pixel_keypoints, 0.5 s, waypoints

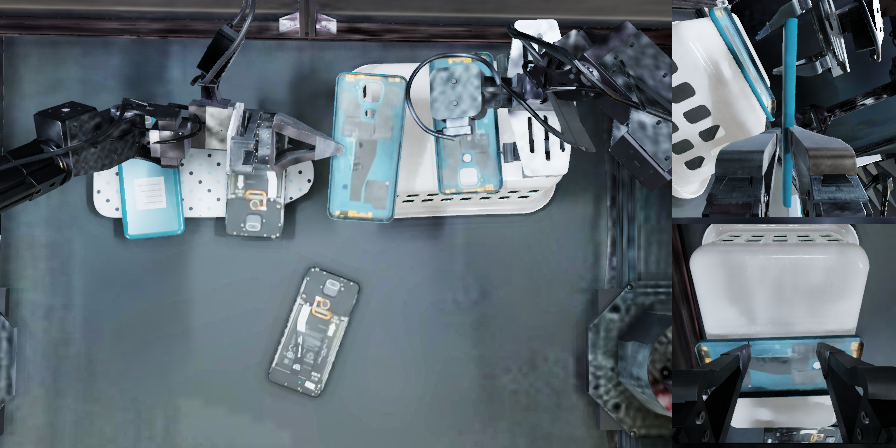R 189 -116 707, -11 4 99, 4 100 -4, 54. L -4 -84 690, 100 5 6, 4 36 -93, 1. Camera 843, 5 -3 -100

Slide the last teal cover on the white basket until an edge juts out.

R661301485619289487623394487 L336377469447419509449398485
